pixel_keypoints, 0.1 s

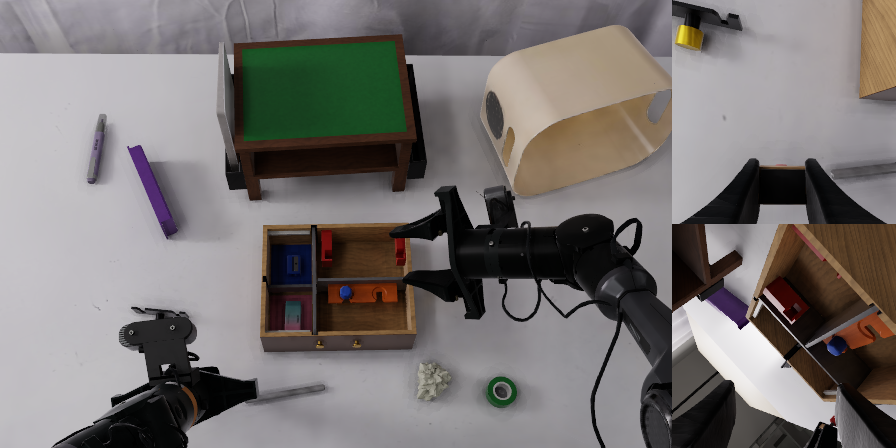R 91 37 909, -80 4 60, 27 92 29, 55. L -166 194 904, 5 2 100, 99 -12 -4, 23. Camera 972, 0 -45 -89

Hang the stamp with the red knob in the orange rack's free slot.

R649527519554491517560566503 L333743484378721483364728484
